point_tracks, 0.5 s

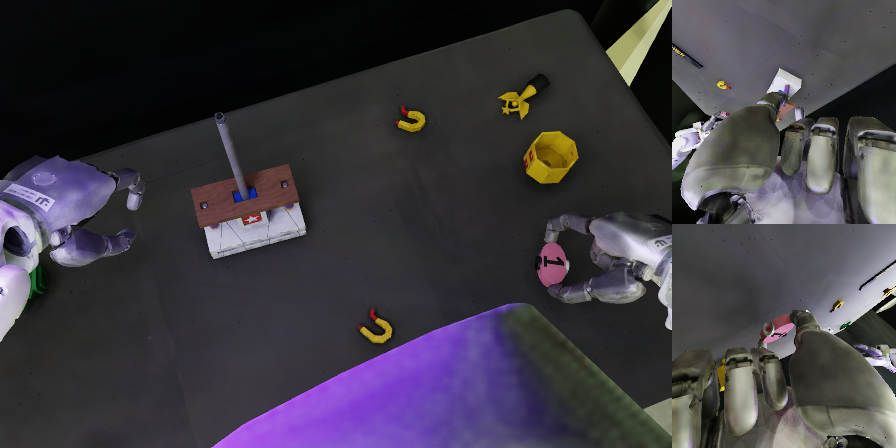R 290 56 785, -52 35 78, -15 86 -48, 57, tips -36 -62 204, -33 -130 202, -14 -76 99, 6 -79 90, 22 -88 79. L -237 -6 698, 17 24 96, 3 -97 24, 23, tips -43 80 195, -40 110 194, -18 73 100, 1 74 93, 22 80 85. Camera 789, 0 -38 -93
0: (644.2, 236.5, 0.691)
1: (558.7, 240.9, 0.804)
2: (560.2, 294.3, 0.767)
3: (-0.036, -0.062, 0.204)
4: (-0.033, -0.130, 0.202)
5: (-0.014, -0.076, 0.099)
6: (0.006, -0.079, 0.090)
7: (0.022, -0.088, 0.079)
10: (68.3, 187.8, 0.583)
11: (132.1, 200.8, 0.703)
12: (127.8, 237.3, 0.693)
13: (-0.043, 0.080, 0.195)
14: (-0.040, 0.110, 0.194)
15: (-0.018, 0.073, 0.100)
16: (0.001, 0.074, 0.093)
17: (0.022, 0.080, 0.085)

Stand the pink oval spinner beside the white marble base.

0: (626.1, 226.2, 0.686)
1: (542.8, 249.1, 0.787)
2: (540.1, 270.5, 0.767)
10: (68.4, 187.7, 0.583)
11: (132.2, 200.0, 0.703)
12: (127.8, 238.0, 0.693)
